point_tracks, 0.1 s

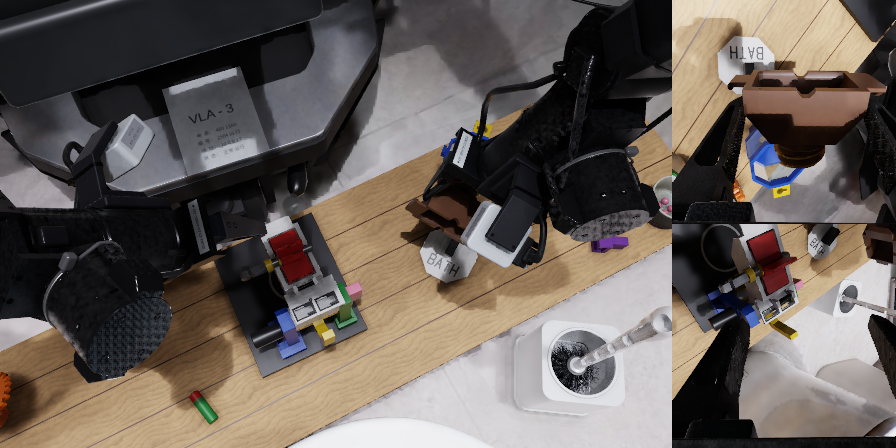R -96 17 566, 56 0 83, 78 -33 -53, 68. L 127 -15 653, -37 42 83, -87 -48 -14, 66. Camera 912, 0 -35 -94
0: (110.3, 247.5, 0.466)
1: (192.9, 258.5, 0.589)
2: (262.7, 226.5, 0.542)
10: (534.9, 147.8, 0.554)
11: (425.4, 189.0, 0.647)
12: (496.5, 229.9, 0.659)

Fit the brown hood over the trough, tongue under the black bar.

0: (116.6, 243.8, 0.461)
1: (199.1, 263.8, 0.583)
2: (267.2, 217.3, 0.539)
10: (536.3, 127.3, 0.554)
11: (440.6, 188.6, 0.644)
12: (478.6, 201.2, 0.657)
